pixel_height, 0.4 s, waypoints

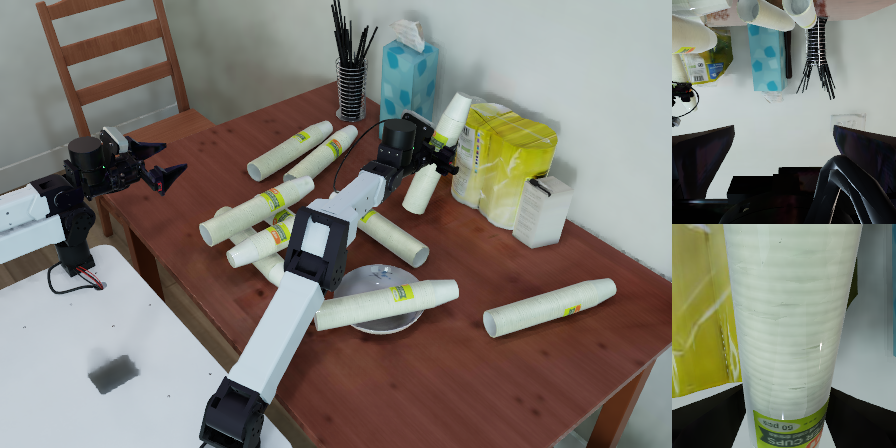R 226 793 1221, 68 16 72, -71 -10 69, 49. L -346 815 1203, 78 6 62, -62 -5 79, 88. Camera 988, 0 64 77, 100 0 0

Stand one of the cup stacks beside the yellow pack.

R446144192523479474479
